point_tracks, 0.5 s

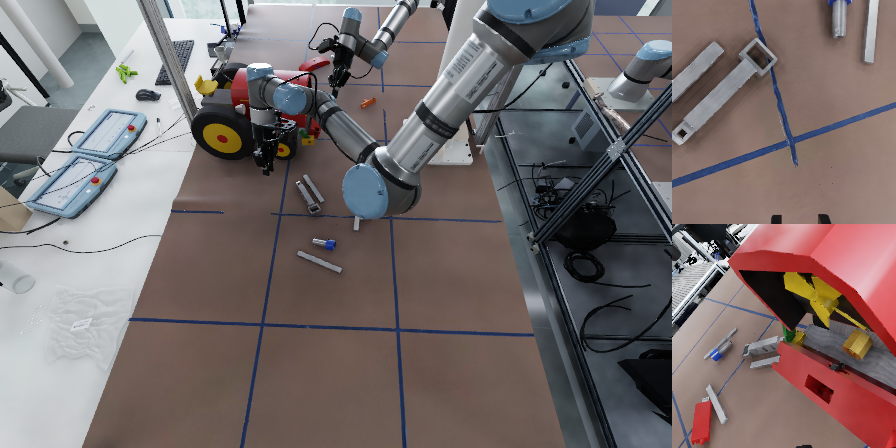R -6 -508 1345, -23 97 4, -55 -16 82, 1. L -225 -180 1139, -5 78 63, -32 58 -75, 28. Camera 1009, 0 -56 -83
0: (341.8, 64.2, 1.340)
1: (336.0, 94.0, 1.336)
2: (333.1, 94.8, 1.353)
10: (265.5, 135.9, 1.064)
11: (264.8, 173.2, 1.122)
12: (271.6, 166.5, 1.157)

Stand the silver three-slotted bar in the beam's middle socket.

0: (341.7, 64.2, 1.340)
1: (336.0, 94.0, 1.336)
2: (333.2, 94.8, 1.353)
10: (296.8, 154.8, 1.157)
11: (297.4, 186.0, 1.231)
12: (309.4, 181.4, 1.243)
